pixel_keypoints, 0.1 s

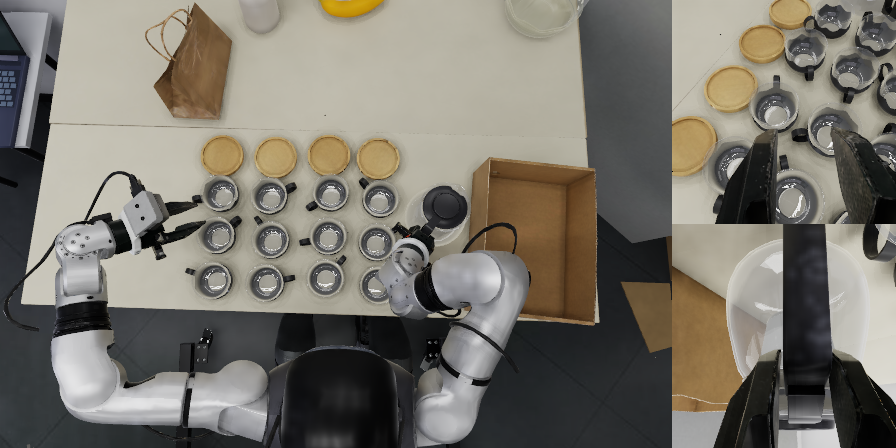R 165 19 802, 39 -33 86, -78 -61 13, 20. L -233 -14 701, 74 -28 61, 47 87 -17, 26. Camera 896, -1 -18 -98

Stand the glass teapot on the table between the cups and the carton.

R571553505591520505583511502 L284520500367507499353467500
